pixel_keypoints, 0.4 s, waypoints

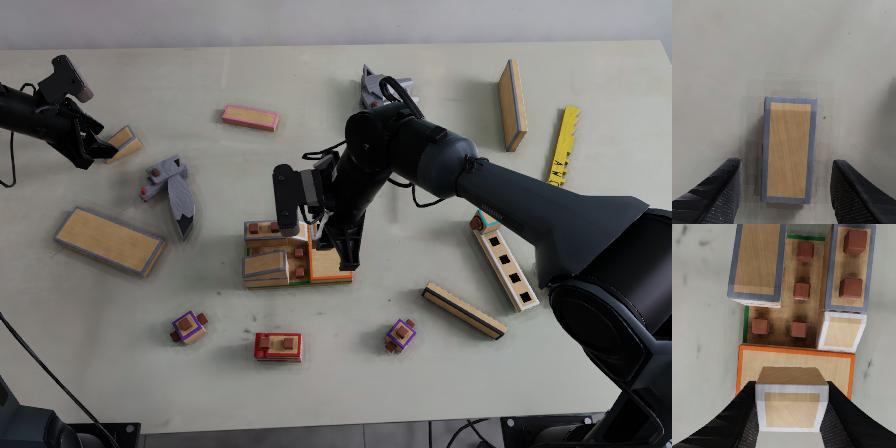R -18 11 671, -30 46 84, -15 -89 43, 31. L -389 -141 806, 38 12 92, 58 74 -34, 51. Camera 717, 2 -44 -90

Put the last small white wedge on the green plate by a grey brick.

R496457448469533466467513447 L198339500277397499257350501
